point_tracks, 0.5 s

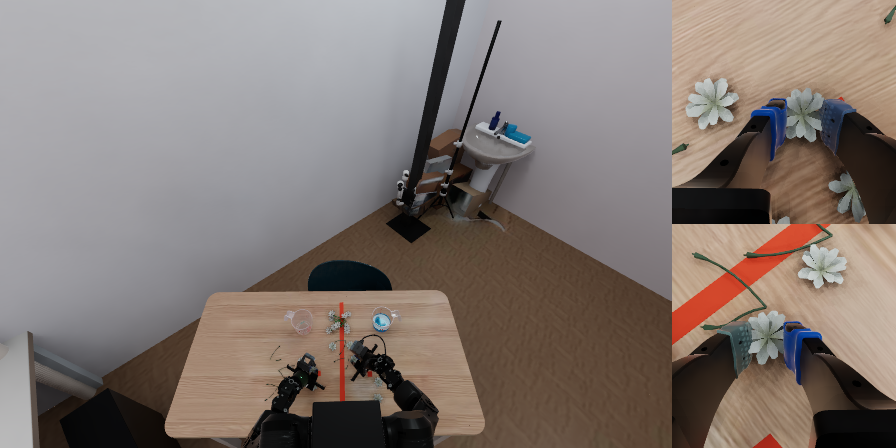R 77 552 1170, -49 26 83, 62 -56 54, 22. L -94 587 1154, 32 11 94, 88 33 -34, 24. Camera 1249, -2 -69 -72
0: (372.5, 363.7, 1.070)
1: (351.9, 363.8, 1.159)
2: (358.0, 355.4, 1.181)
10: (299.6, 382.3, 1.041)
11: (317.3, 372.8, 1.147)
12: (308.1, 367.4, 1.162)

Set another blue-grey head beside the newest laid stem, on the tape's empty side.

0: (371.6, 364.6, 1.077)
1: (349.8, 366.8, 1.160)
2: (358.7, 354.2, 1.194)
10: (299.6, 382.3, 1.041)
11: (316.2, 372.2, 1.149)
12: (309.1, 368.1, 1.160)
